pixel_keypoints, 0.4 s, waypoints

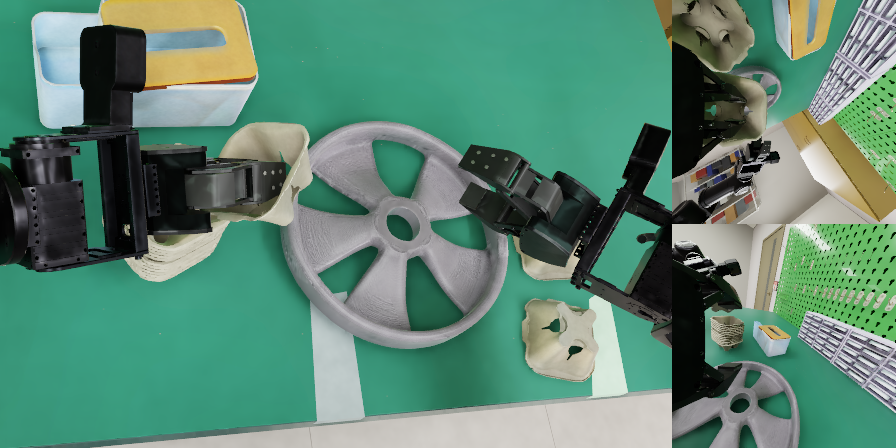R 132 -52 872, -83 -45 32, 16 37 92, 84. L -68 -44 771, 66 -14 73, 75 9 -66, 29. Camera 887, 33 -41 -85

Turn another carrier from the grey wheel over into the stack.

R794500557677440616717471583 L333483471435520509388459495
